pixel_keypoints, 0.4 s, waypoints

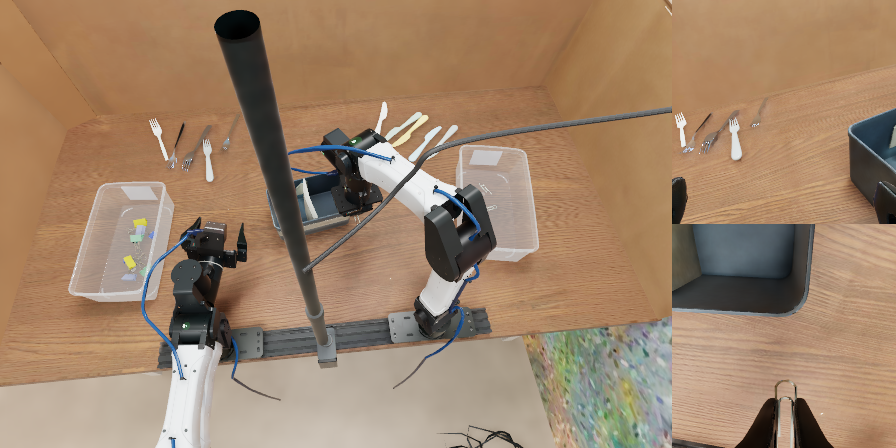R 46 -29 928, 1 44 90, 95 -29 14, 9. L -265 3 887, 5 -83 56, 98 14 12, 93. Camera 965, -2 -46 -89

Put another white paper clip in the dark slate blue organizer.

R467437505467477508476473506 L374572500410507500361497500
